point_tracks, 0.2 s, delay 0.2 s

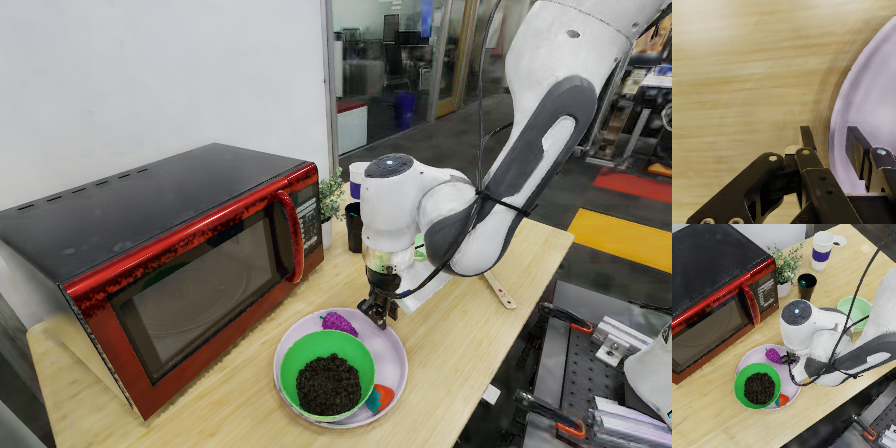R 104 193 662, 9 81 58, -76 43 -48, 30. Camera 554, 0 -85 -53
0: (387.6, 276.6, 0.592)
1: (395.4, 312.0, 0.674)
2: (378.7, 325.8, 0.650)

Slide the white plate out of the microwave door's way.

0: (385.7, 281.6, 0.595)
1: (392.7, 316.5, 0.676)
2: (378.0, 328.8, 0.655)
